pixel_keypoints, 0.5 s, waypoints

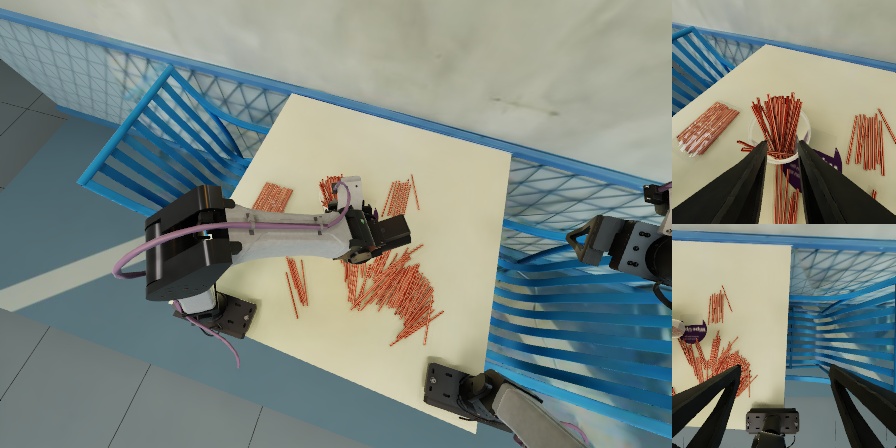R 421 34 398, 14 -7 99, 96 27 -12, 90. L 15 -55 634, -15 -57 80, 99 -12 10, 30. Camera 699, 0 -38 -93

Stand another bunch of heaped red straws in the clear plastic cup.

R862559500 L511538534524529558498529570
